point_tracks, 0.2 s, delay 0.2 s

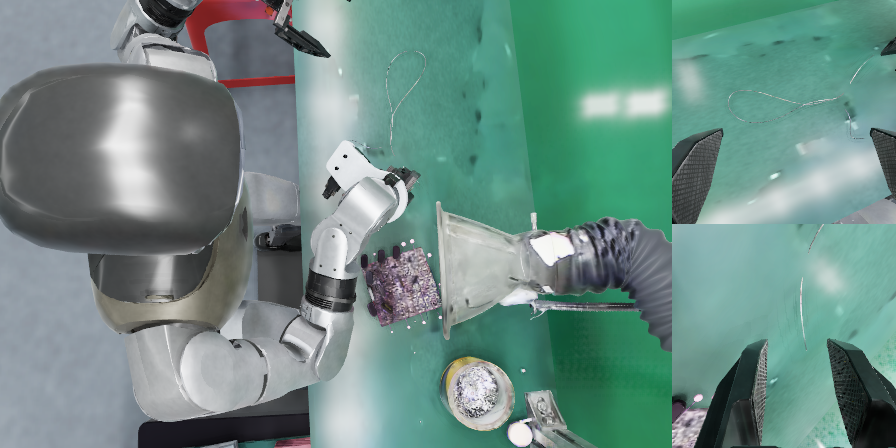R 93 -56 703, 36 -23 91, 55 -73 -40, 32. L -1 -263 629, 77 36 52, -32 93 -17, 82. Camera 741, 0 -16 -99
0: (376.7, 201.2, 0.594)
1: (389.1, 199.4, 0.713)
2: (410.6, 172.1, 0.692)
10: (256.3, -35.8, 0.566)
11: (322.2, 57.3, 0.620)
12: (347.5, -9.7, 0.637)

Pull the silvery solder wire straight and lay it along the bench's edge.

0: (385.3, 186.1, 0.614)
1: (401.5, 195.2, 0.731)
2: (422.1, 168.1, 0.712)
